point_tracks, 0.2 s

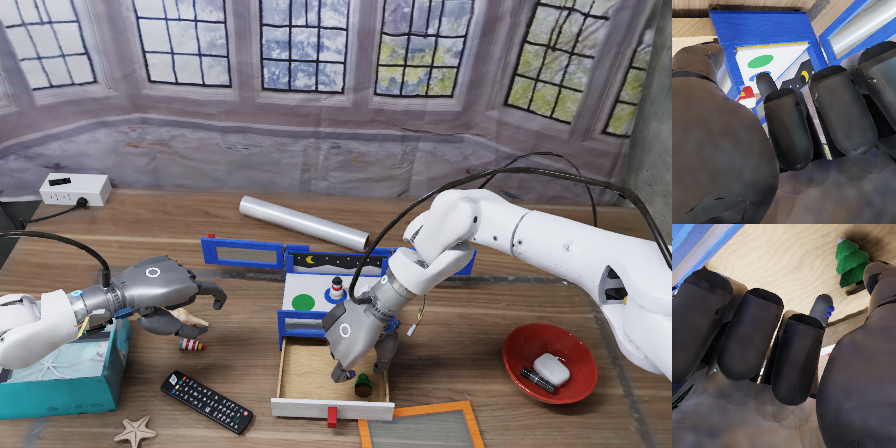R 46 246 959, 15 53 83, 98 -21 -4, 30, tips -49 -141 236, -45 -180 235, -17 -140 136, 2 -141 135, 18 -144 125. L -212 154 943, 32 51 80, 45 -82 34, 32, tips -61 144 228, -59 184 227, -28 144 137, -6 148 132, 11 151 128. Camera 918, 3 -72 -69
0: (354.7, 344.6, 0.859)
1: (349.1, 372.9, 0.960)
2: (377.9, 366.9, 0.958)
3: (-0.049, -0.141, 0.236)
4: (-0.045, -0.180, 0.235)
5: (-0.017, -0.140, 0.136)
6: (0.002, -0.141, 0.135)
7: (0.018, -0.144, 0.125)
10: (168.4, 286.6, 0.847)
11: (216.6, 303.3, 0.952)
12: (200.0, 330.7, 0.934)
13: (-0.061, 0.144, 0.228)
14: (-0.059, 0.184, 0.227)
15: (-0.028, 0.144, 0.137)
16: (-0.006, 0.148, 0.132)
17: (0.011, 0.151, 0.128)

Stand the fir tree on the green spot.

0: (354.4, 345.3, 0.863)
1: (348.2, 373.4, 0.964)
2: (378.5, 367.6, 0.961)
3: (-0.048, -0.142, 0.236)
4: (-0.044, -0.179, 0.235)
10: (168.6, 286.6, 0.847)
11: (217.0, 302.9, 0.952)
12: (200.0, 331.0, 0.934)
17: (0.011, 0.152, 0.128)
